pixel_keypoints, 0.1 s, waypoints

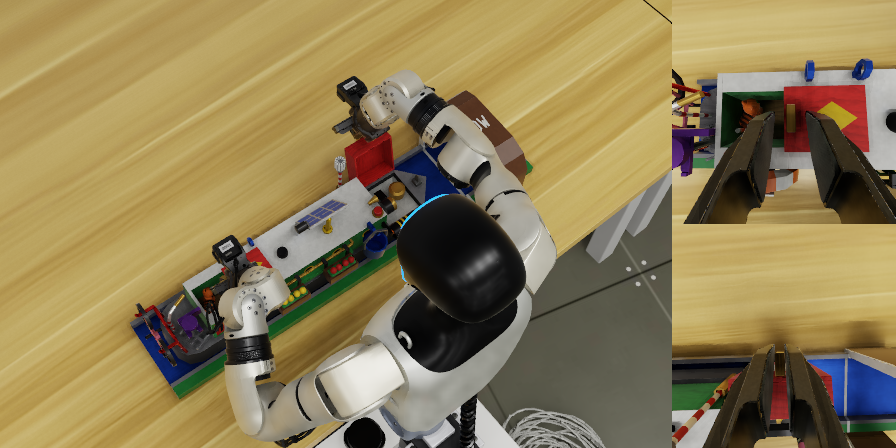R 35 -155 1698, -23 14 96, 82 -50 27, 8. L -159 82 1578, -34 -5 94, 82 -51 27, 24. Camera 1554, 0 -47 -88

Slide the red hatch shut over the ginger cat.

R539336500515368500527358500 L418593500409570500387589500
